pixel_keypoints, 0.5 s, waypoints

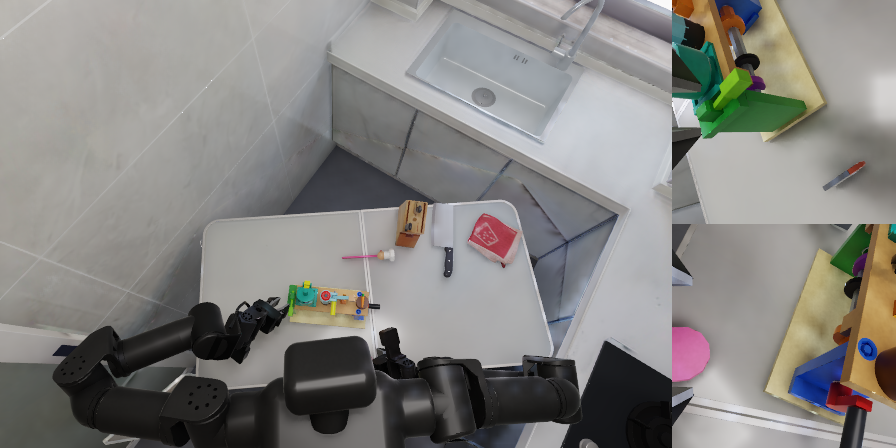R 101 418 1205, -46 2 89, 86 -21 46, 73. L -168 246 1159, 35 -12 93, -82 -51 25, 27. Camera 1373, 0 -35 -93

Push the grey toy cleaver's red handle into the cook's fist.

R542731512519719533546697510 L415657578421631572432634579
